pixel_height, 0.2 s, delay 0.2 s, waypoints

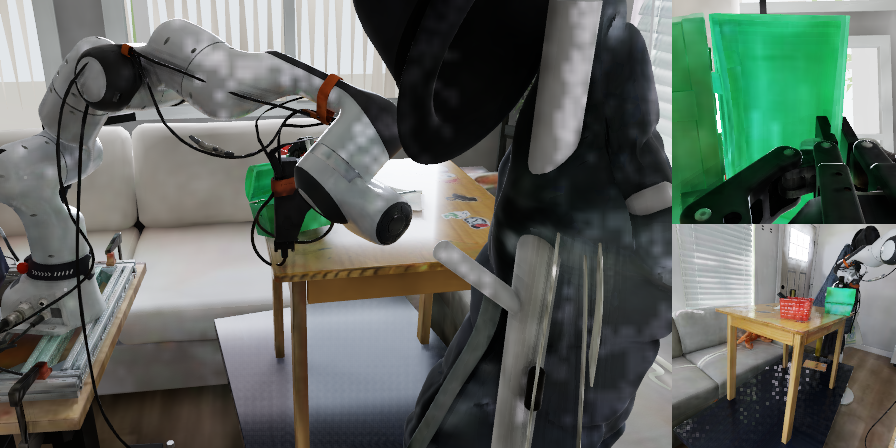R -91 342 1132, -52 0 86, 2 -100 1, 7. Camera 472, 0 38 92, 100 0 0

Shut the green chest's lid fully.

R288160137508497503493
